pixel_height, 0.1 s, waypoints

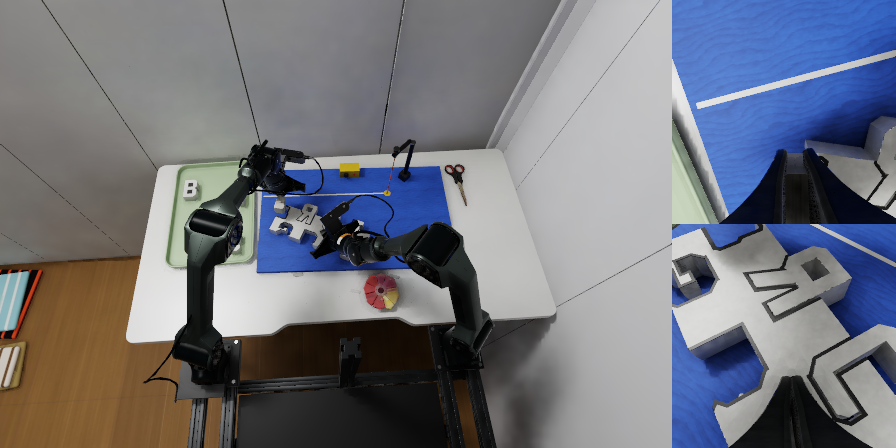R -36 1004 509, -48 68 56, 76 0 65, 0. L -164 963 627, 4 98 20, 98 0 -19, 9. Camera 1057, 0 88 47, 100 0 0

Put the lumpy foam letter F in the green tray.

R328241028493500493500 L274195088500474500491
